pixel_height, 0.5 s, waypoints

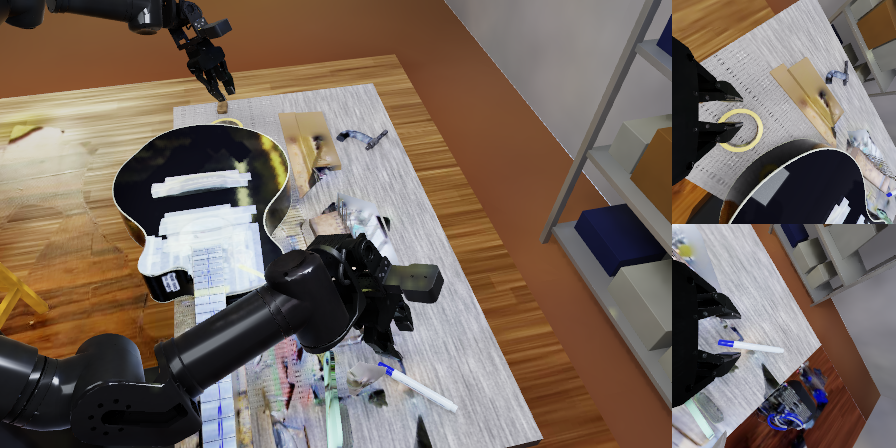R 105 760 433, 46 88 -16, -40 4 -92, 50. L -289 756 1155, 42 87 -27, -54 0 -84, 30. Camera 855, 0 74 68, 100 0 0

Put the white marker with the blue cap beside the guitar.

R406362069506523493501 L225094099500499500501
